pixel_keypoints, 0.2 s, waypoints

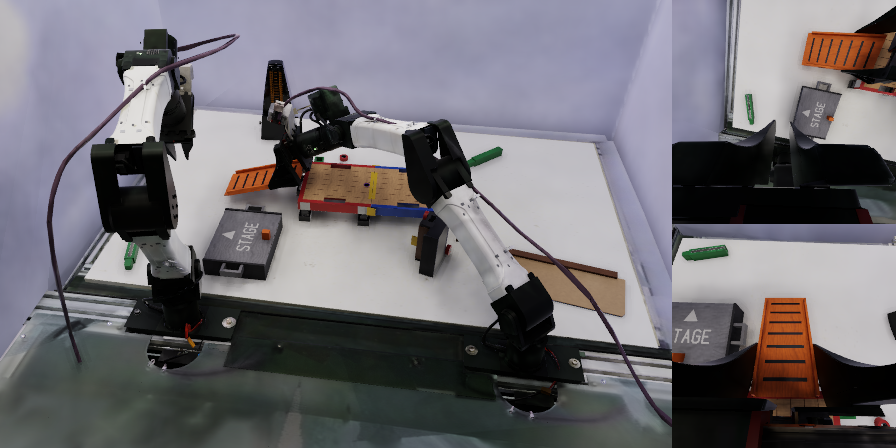R -135 -119 1386, -89 27 36, 11 -64 76, 84. L -301 -142 1177, -4 27 96, 100 -3 6, 20. Camera 863, 0 -77 -63

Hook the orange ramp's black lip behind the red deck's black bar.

R487401504437444508445411500 L331350500358390500333391500
